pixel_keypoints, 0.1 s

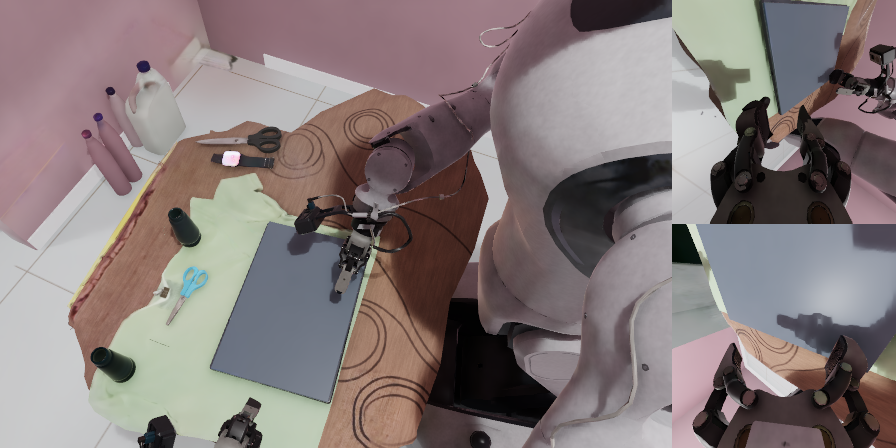R 18 102 915, -32 83 45, 21 -40 89, 121. L -134 299 734, 15 -24 96, 27 -92 -28, 35. Camera 905, 0 -51 -86

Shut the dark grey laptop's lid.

R531500497503605500516553494 L383865500417766500410805499
